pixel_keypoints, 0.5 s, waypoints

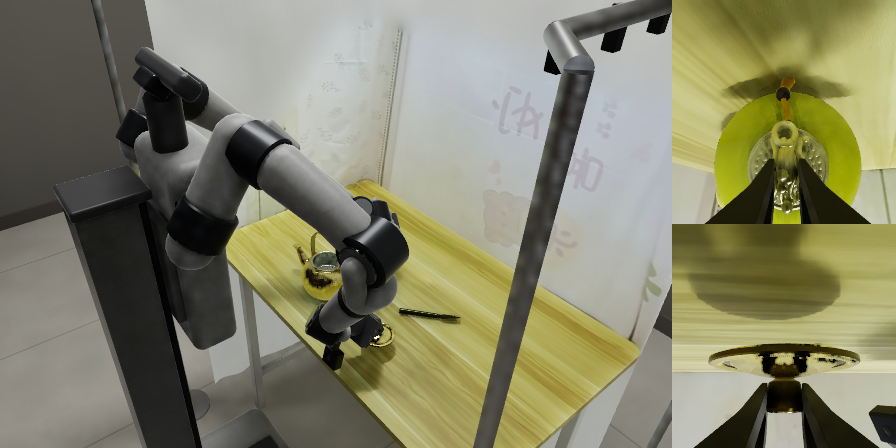R 90 232 1228, 57 28 77, -64 -44 64, 18. L 100 39 1493, -15 35 92, -97 14 -21, 13. Camera 945, 0 -83 -56

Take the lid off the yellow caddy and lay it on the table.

R510643500543659505537651495 L547472506540527482546524481
